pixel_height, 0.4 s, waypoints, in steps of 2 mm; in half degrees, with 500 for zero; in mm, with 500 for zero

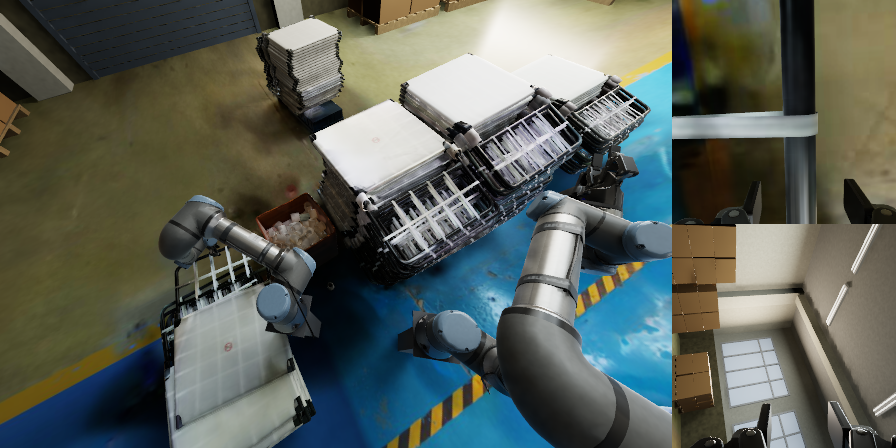R 686 476 468, 32 -32 89, -5 -94 -33, 43. L -854 1266 587, 1 100 -2, -38 2 92, 58. Camera 1587, -7 86 51, 100 8 0

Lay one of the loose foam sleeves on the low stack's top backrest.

R606154556500500500499 L218250165500500500502
